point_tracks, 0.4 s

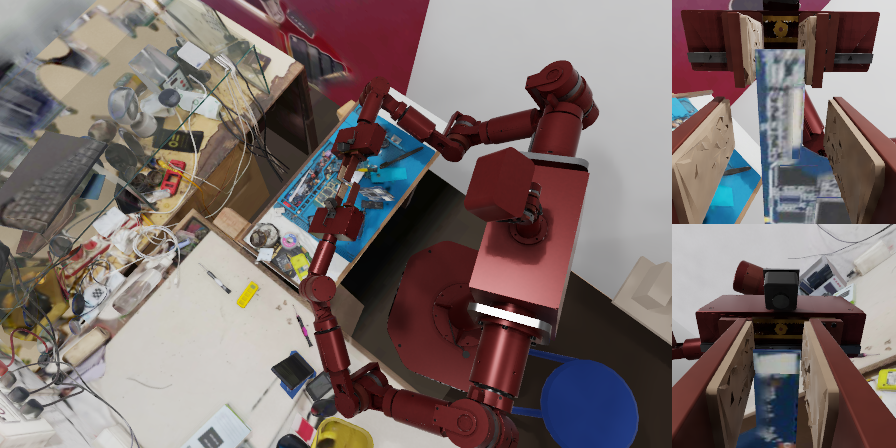R 23 -124 1225, -34 90 -28, -67 -3 74, 18. L 35 -94 1237, 34 -90 28, 66 2 -75, 37. Camera 1438, 0 -30 -96
0: (360.0, 137.0, 1.259)
1: (349.8, 175.8, 1.211)
2: (339.9, 176.6, 1.239)
10: (333.5, 229.4, 1.204)
11: (357.0, 187.9, 1.216)
12: (342.0, 188.6, 1.259)

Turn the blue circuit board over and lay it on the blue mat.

0: (360.0, 137.0, 1.259)
1: (347.4, 176.0, 1.218)
2: (342.2, 176.4, 1.233)
10: (322.6, 257.6, 1.183)
11: (346.3, 214.9, 1.196)
12: (331.6, 214.7, 1.238)
